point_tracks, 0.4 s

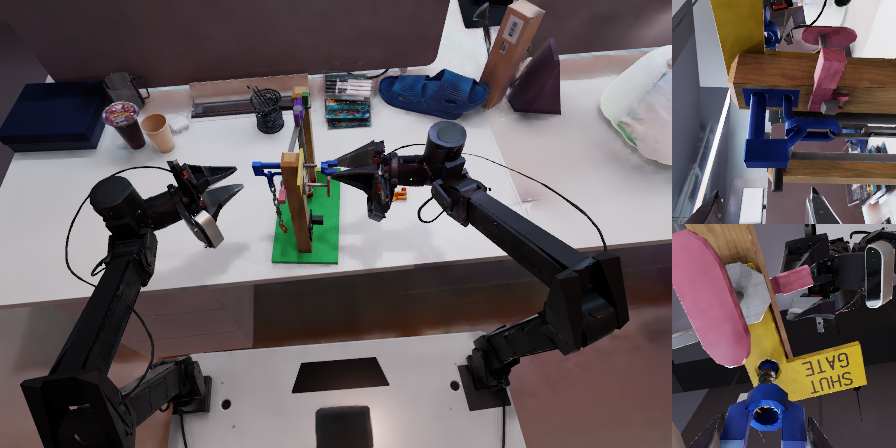R 6 -98 702, -100 -1 3, -2 68 -73, 37. L -183 -78 702, 88 -42 23, 6 58 81, 41. Camera 863, -2 -52 -85
0: (406.9, 169.5, 0.699)
1: (339.5, 160.1, 0.723)
2: (338.9, 178.8, 0.681)
10: (167.1, 207.9, 0.674)
11: (237.5, 191.3, 0.727)
12: (228.0, 168.2, 0.678)

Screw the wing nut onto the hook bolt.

0: (406.8, 167.9, 0.695)
1: (338.9, 163.3, 0.706)
2: (338.5, 170.0, 0.692)
10: (165.6, 204.4, 0.672)
11: (236.1, 188.0, 0.726)
12: (227.7, 166.4, 0.674)
